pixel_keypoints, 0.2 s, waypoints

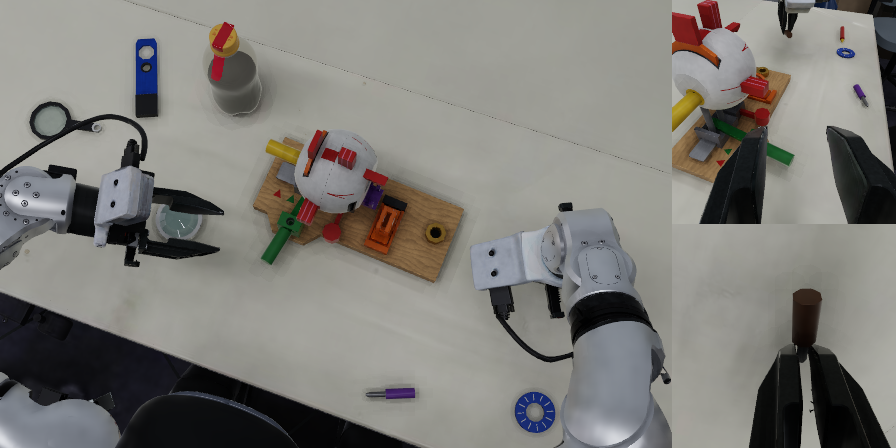R 227 52 904, 4 23 97, -10 -97 23, 5. L -126 6 828, 95 17 27, -8 95 -31, 33. Camera 941, 0 -26 -97

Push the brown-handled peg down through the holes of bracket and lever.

R718532486682577489679549487 L267479507386550494394482491
